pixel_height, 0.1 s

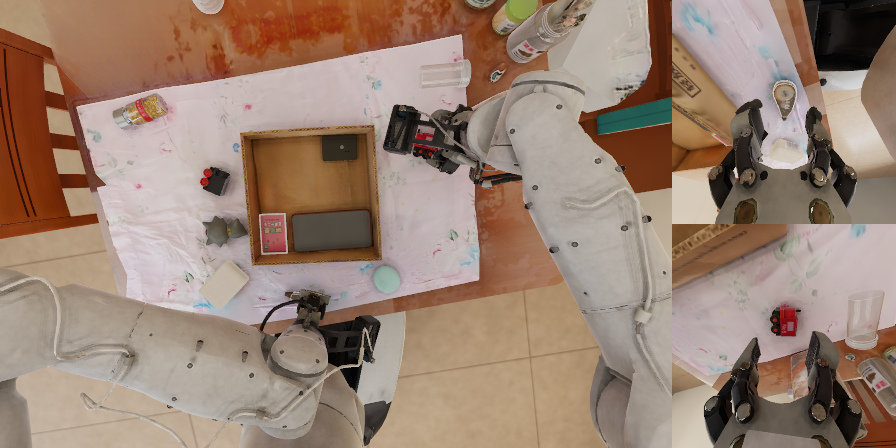R 182 625 68, -17 98 4, 23 0 97, 65. L -49 644 -256, 3 100 -1, -23 0 -97, 56. Camera 706, 0 99 -13, 100 0 0

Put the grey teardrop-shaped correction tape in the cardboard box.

R436142080500500500501 L311308050500502500499
